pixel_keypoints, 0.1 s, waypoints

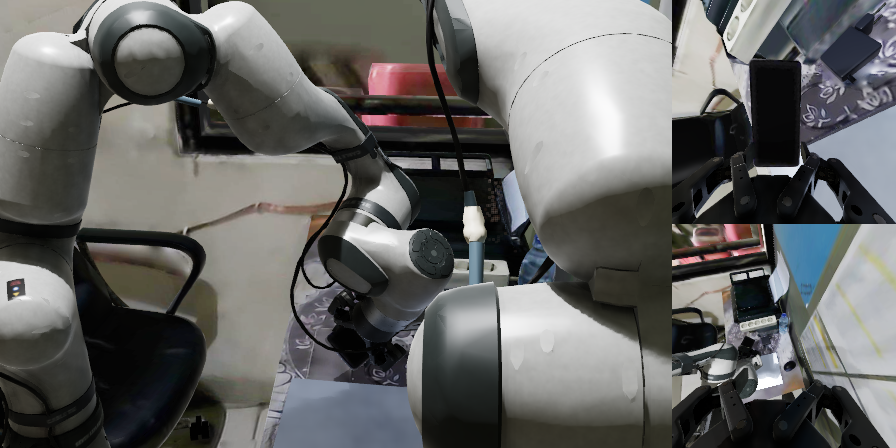R 242 -140 876, 17 60 78, 94 14 -31, 89. L 29 206 1239, -27 48 84, 67 72 -19, 75. Camera 828, 0 -89 -45

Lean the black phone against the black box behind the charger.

R705206500655320500747333500 L559655503545694515528651507
